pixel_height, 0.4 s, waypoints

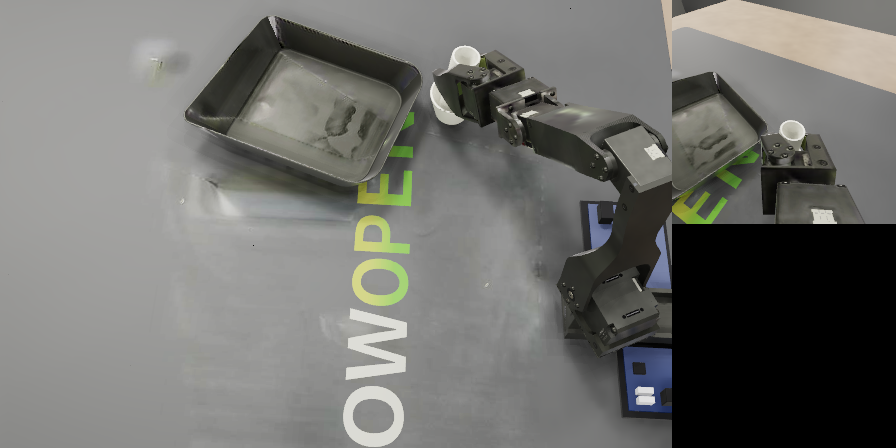R 82 507 378, -33 51 80, 91 -6 41, 21. Camera 557, -1 89 45, 100 1 0

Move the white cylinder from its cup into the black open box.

R453069053499499499486
